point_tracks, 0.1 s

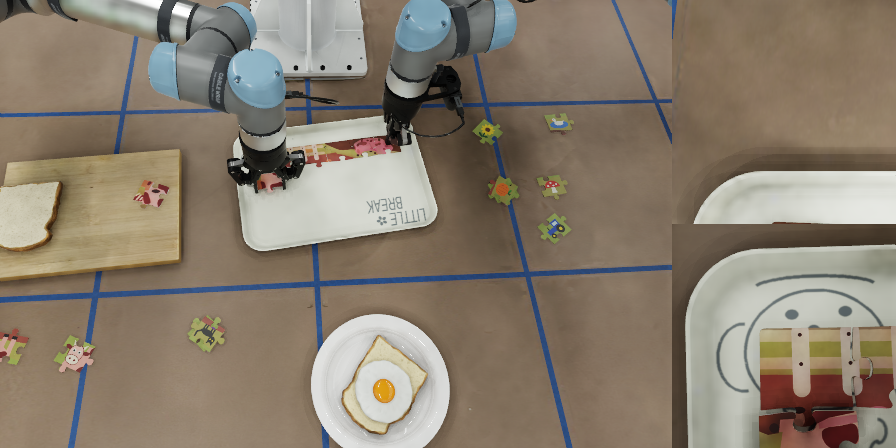R -130 -77 916, -6 41 91, 98 -13 12, 51. L 116 -177 978, -5 41 91, 19 90 -39, 0. Camera 828, 5 -41 -91
0: (265.1, 151.7, 0.807)
1: (251.8, 187.3, 0.912)
2: (287.9, 182.9, 0.920)
10: (401.5, 102.9, 0.868)
11: (392.3, 143.7, 0.974)
12: (390.0, 135.9, 0.982)

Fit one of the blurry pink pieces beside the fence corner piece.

0: (265.1, 152.4, 0.809)
1: (254.5, 187.6, 0.915)
2: (285.4, 183.7, 0.922)
10: (401.5, 102.9, 0.868)
11: (392.3, 143.8, 0.974)
12: (390.1, 135.9, 0.982)
